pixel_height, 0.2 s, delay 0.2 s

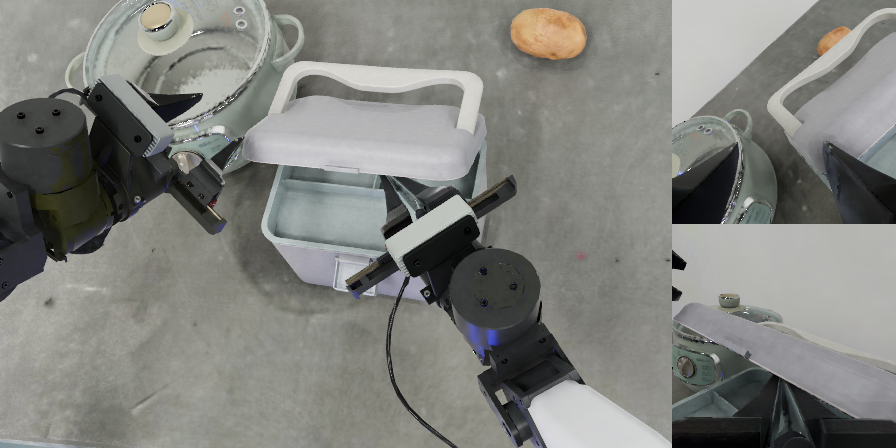R -90 603 347, -50 2 87, 87 0 50, 0. L -241 556 396, 49 48 73, 63 38 -68, 53. Camera 818, -20 88 44, 98 22 0

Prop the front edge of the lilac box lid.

R386175216500500500500 L211156246572543522501
